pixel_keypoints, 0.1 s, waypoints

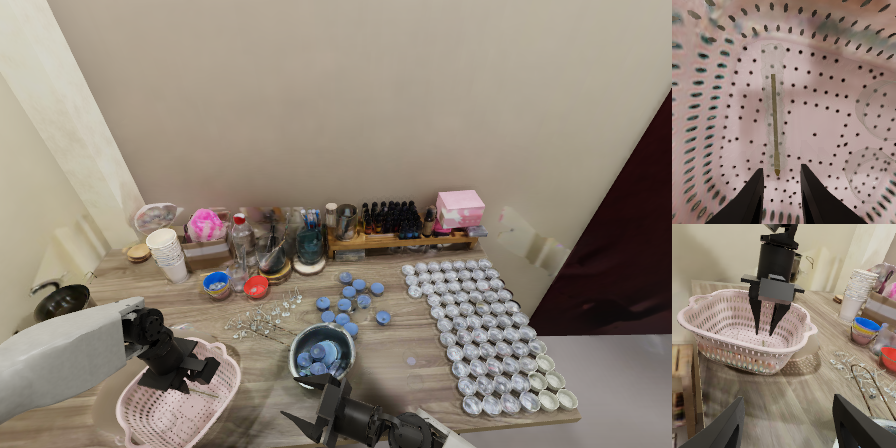R -76 311 596, -93 -14 35, 33 -75 57, 54. L -312 338 698, 15 79 60, -26 61 -74, 23. Base. Camera 748, -2 -76 -64

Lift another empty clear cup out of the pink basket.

R521792499449794495466724501 L322675465342744462355709473 B500500500
